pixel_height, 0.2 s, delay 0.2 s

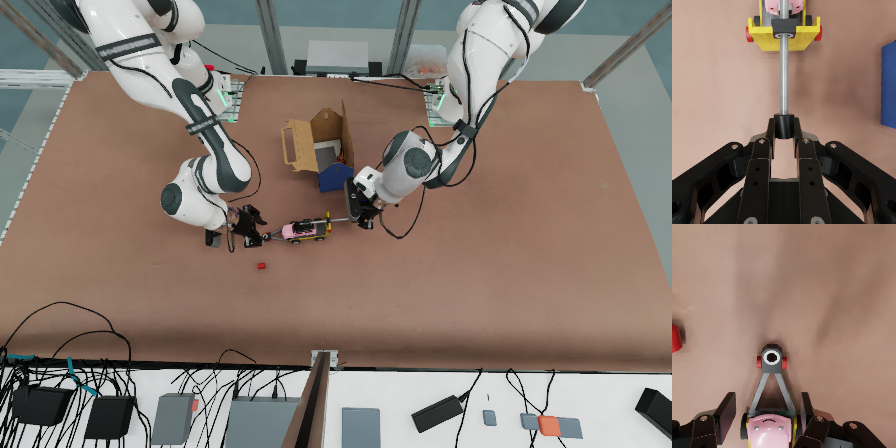R -242 864 261, 34 94 5, -15 0 99, 59. L 72 830 301, -32 95 -2, -11 -1 99, 20. Camera 932, 1 95 32, 100 -1 0

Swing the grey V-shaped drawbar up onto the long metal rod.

R268235026500501500501 L356218102500500500480
